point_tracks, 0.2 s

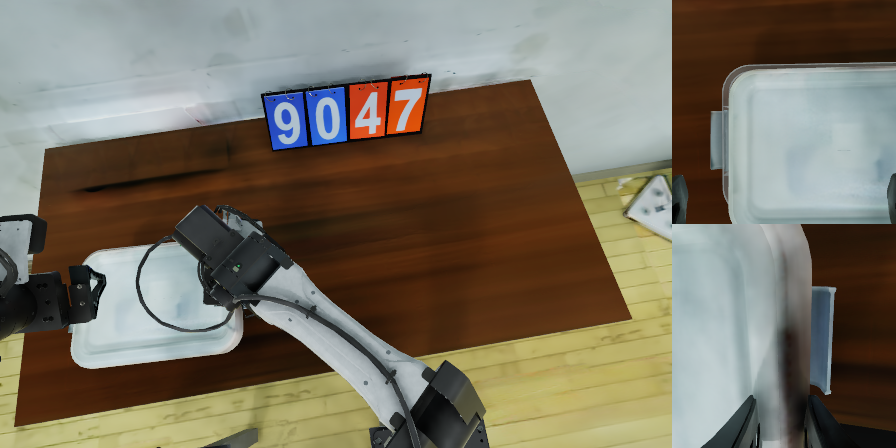R -165 104 682, -32 25 92, 95 4 32, 23. L -364 81 551, -4 -12 99, 100 -9 3, 98. Camera 853, 0 -37 -93
0: (243.6, 278.6, 0.572)
1: (221.5, 288.0, 0.675)
2: (248.6, 287.8, 0.689)
10: (-11.8, 315.8, 0.432)
11: (105.0, 280.8, 0.552)
12: (14.2, 289.6, 0.549)

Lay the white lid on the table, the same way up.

0: (238.6, 272.7, 0.559)
1: (220.6, 280.8, 0.665)
2: (233.4, 280.7, 0.672)
